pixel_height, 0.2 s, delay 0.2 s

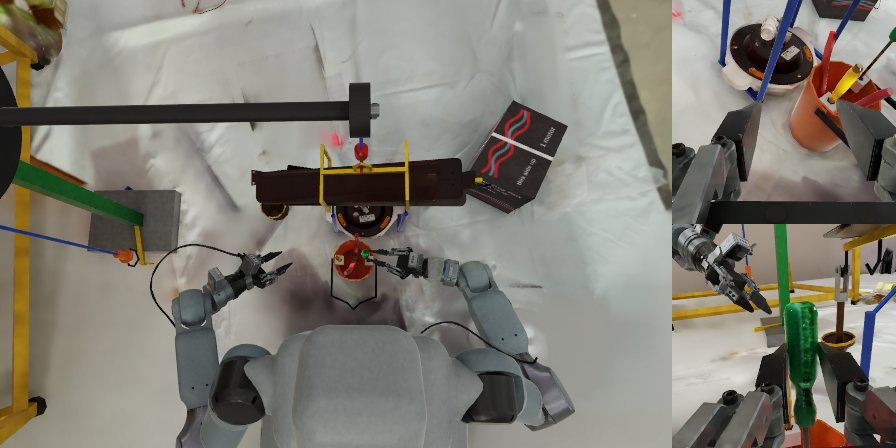R 13 1301 159, -97 0 23, 23 0 97, 21. L -237 1324 154, 71 51 48, 67 -30 -68, 49. Camera 1591, -6 98 19, 100 6 0

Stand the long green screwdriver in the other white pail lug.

R371257238499500500479 L284259267500500500501
